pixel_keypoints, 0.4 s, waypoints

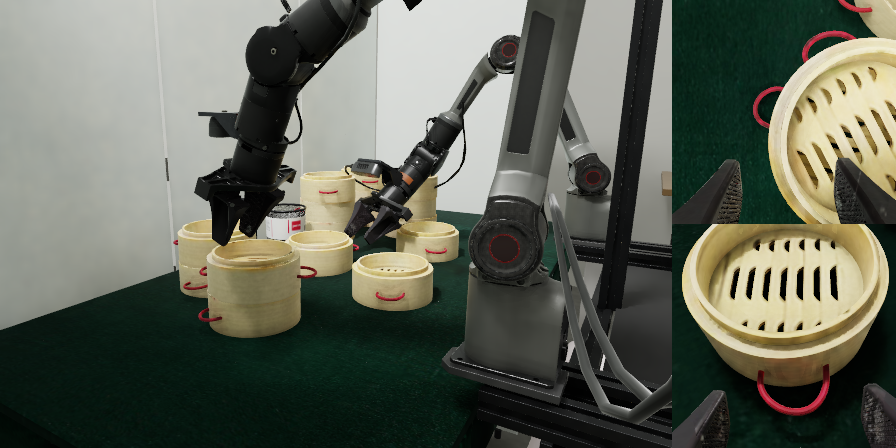R 49 18 993, -65 71 -26, -52 -17 84, 65. L -129 6 628, -35 85 39, 50 -19 85, 43. Camera 289, 0 -98 -22

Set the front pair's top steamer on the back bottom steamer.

R551472499525539500503527494 L413443532402555525372573533
